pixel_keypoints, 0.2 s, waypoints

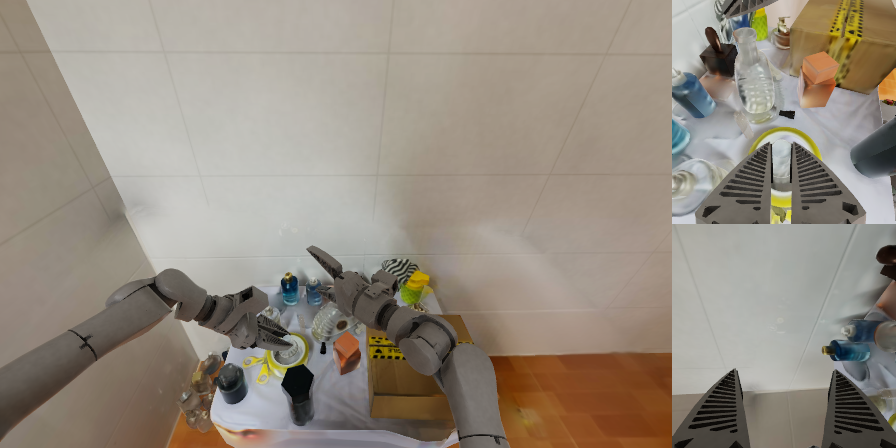R -53 121 714, -65 -26 71, 14 88 45, 119. L -136 316 736, 61 54 59, 31 52 -80, 24. Base. Camera 743, 0 -84 -55

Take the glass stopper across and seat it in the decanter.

R511597500475537503484597497 L415648490451678495449661487 B500500500
